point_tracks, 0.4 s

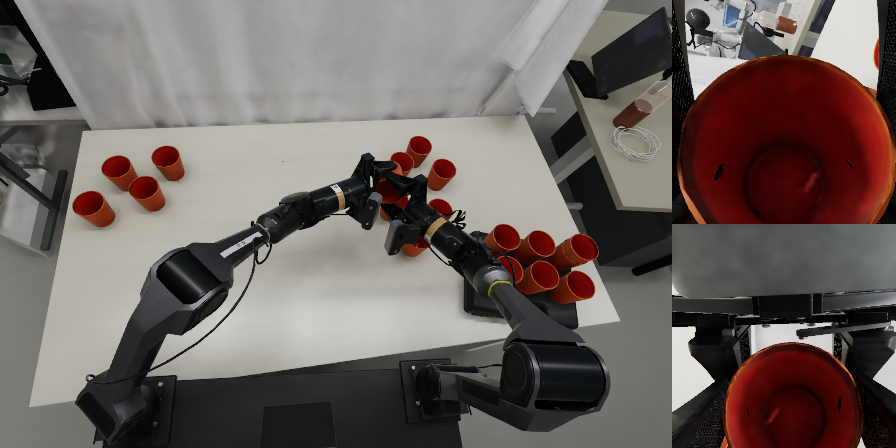R 112 -70 758, -60 -60 53, 7 -70 -71, 67. L 114 -101 788, 83 -35 43, -9 68 73, 59. Camera 865, 11 -43 -90
0: (429.9, 225.2, 0.695)
1: (384.9, 206.1, 0.789)
2: (392.2, 175.0, 0.727)
10: (342.9, 195.5, 0.736)
11: (384.0, 191.5, 0.817)
12: (390.8, 163.9, 0.760)

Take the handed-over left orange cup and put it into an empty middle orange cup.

0: (429.8, 225.4, 0.696)
1: (386.4, 199.7, 0.775)
2: (390.2, 183.2, 0.743)
10: (343.2, 195.4, 0.734)
11: (384.0, 195.3, 0.822)
12: (392.8, 159.4, 0.748)
